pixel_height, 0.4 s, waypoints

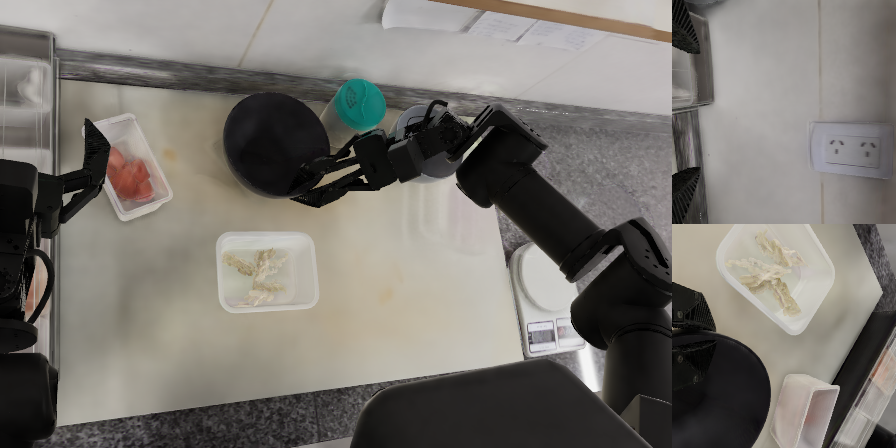R 293 809 316, -68 68 -27, -58 -27 77, 7. L -63 686 333, 1 24 97, 100 -1 -1, 95. Camera 894, 39 87 29, 91 -41 0

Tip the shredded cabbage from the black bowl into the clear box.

R292197070500500500493
